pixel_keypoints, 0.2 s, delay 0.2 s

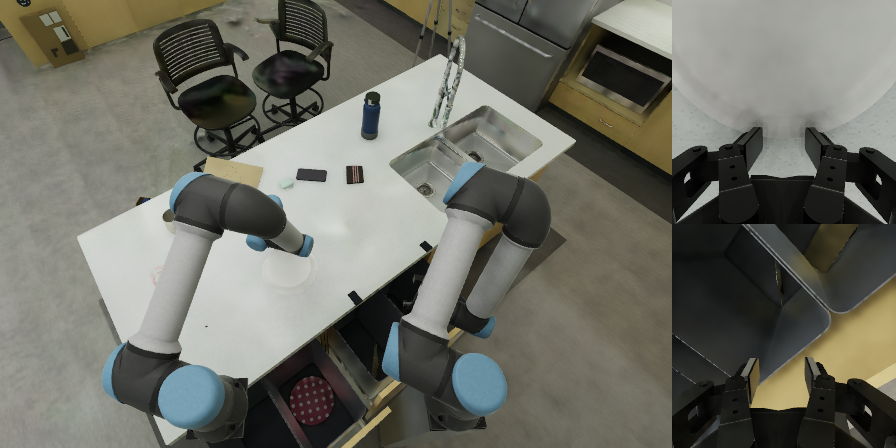R 291 346 1336, -13 70 71, 98 18 1, 40. L -225 86 1515, 0 54 84, -94 29 -19, 40. Camera 1338, 0 -55 -84

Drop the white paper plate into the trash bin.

R600611493579633494598640495 L444520485441545486455539486
